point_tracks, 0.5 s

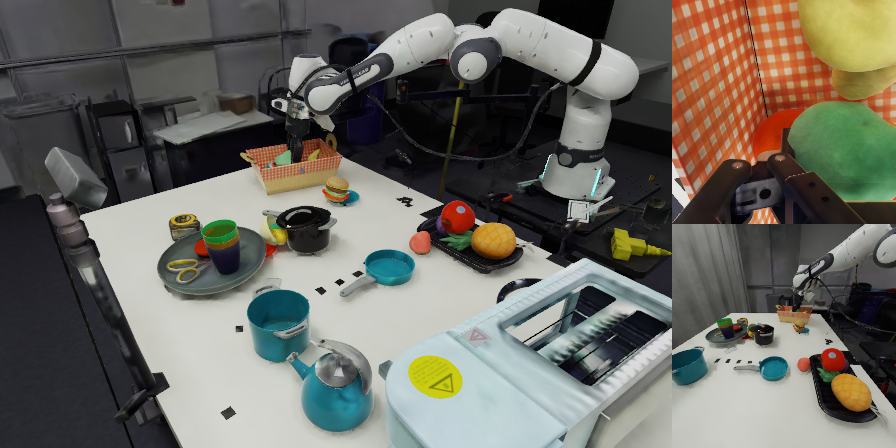R -144 -195 1472, -19 83 53, 25 56 -79, 59. Camera 622, -1 -87 -50
0: (297.1, 129.4, 1.409)
1: (289.8, 158.6, 1.503)
2: (293.9, 169.7, 1.441)

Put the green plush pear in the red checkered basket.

0: (296.7, 129.5, 1.406)
1: (290.7, 161.6, 1.484)
2: (292.7, 167.1, 1.453)
